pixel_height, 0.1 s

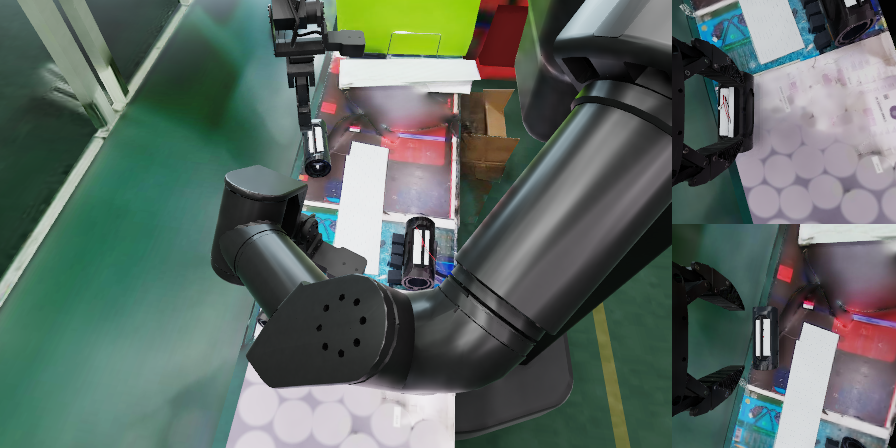R -75 697 761, 0 100 0, 9 0 -100, 85. L -80 756 356, 0 100 0, -45 0 -89, 79. Camera 828, -1 83 56, 100 1 0

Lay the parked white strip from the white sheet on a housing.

R305117132500500500499 L297293069500500500496
